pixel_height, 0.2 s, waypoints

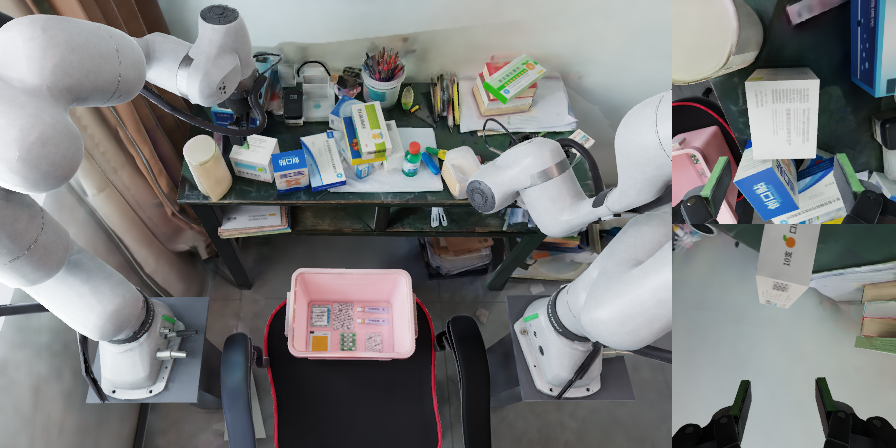R 504 894 649, 70 36 62, -71 22 67, 60. L -212 927 705, -1 100 -1, 24 1 97, 90. Camera 1083, 0 90 44, 100 1 0

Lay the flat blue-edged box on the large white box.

R535132198493484487499 L251133156500501500501
